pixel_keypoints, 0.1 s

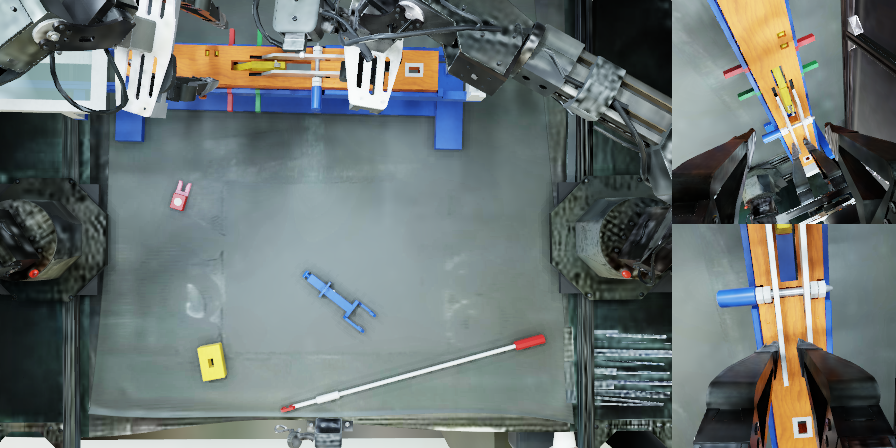R 18 -200 638, -28 0 96, 11 -99 3, 12. L -139 -195 562, 34 -18 92, 24 -93 -27, 55. Camera 839, 0 -2 -100

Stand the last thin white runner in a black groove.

R548224500512290500513259500 L305219500385197501374292499
